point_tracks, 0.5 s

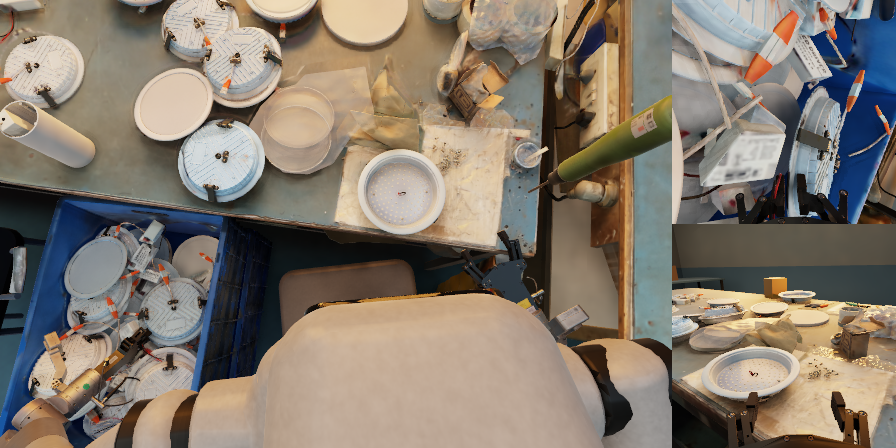R 274 43 694, -46 -88 15, 89 -45 8, 70. L -479 281 957, 41 -46 79, 37 -70 -60, 12. Camera 778, 0 -18 -98
0: (521.1, 307.4, 0.675)
1: (464.8, 259.0, 0.690)
2: (507.1, 236.6, 0.697)
10: (103.4, 371.9, 0.863)
11: (146.5, 332.2, 0.948)
12: (145.6, 338.8, 0.967)

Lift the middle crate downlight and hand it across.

0: (520.9, 307.5, 0.675)
1: (464.8, 258.9, 0.690)
2: (507.1, 236.6, 0.697)
10: (102.2, 368.2, 0.846)
11: (146.6, 328.2, 0.927)
12: (146.5, 332.1, 0.941)
